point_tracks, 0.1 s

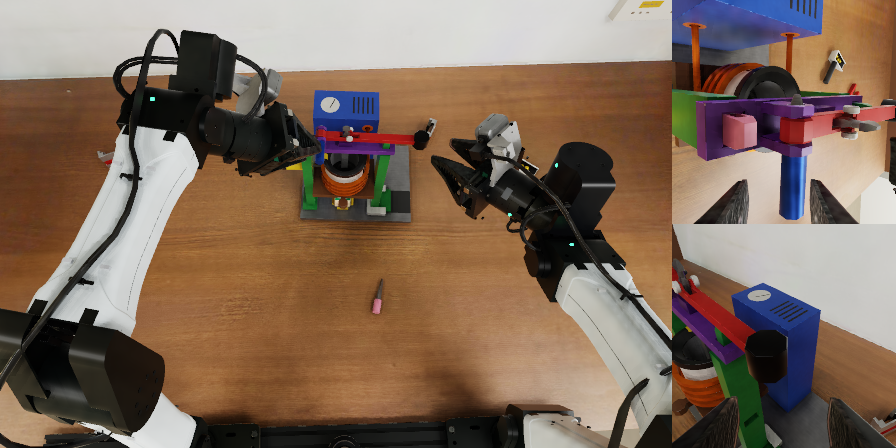R 165 -103 636, -67 -56 49, 73 -63 28, 42. L -43 -107 630, 68 2 74, 71 -27 -65, 33. Camera 787, 1 -37 -93
0: (519.3, 197.1, 0.577)
1: (433.8, 166.5, 0.627)
2: (461.4, 142.0, 0.644)
10: (237.1, 136.1, 0.541)
11: (319.0, 143.4, 0.613)
12: (294.8, 157.2, 0.647)

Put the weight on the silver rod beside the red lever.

0: (524.7, 200.2, 0.565)
1: (436.3, 169.7, 0.614)
2: (464.2, 142.9, 0.630)
10: (235.6, 132.0, 0.534)
11: (319.7, 139.1, 0.604)
12: (294.8, 152.6, 0.639)
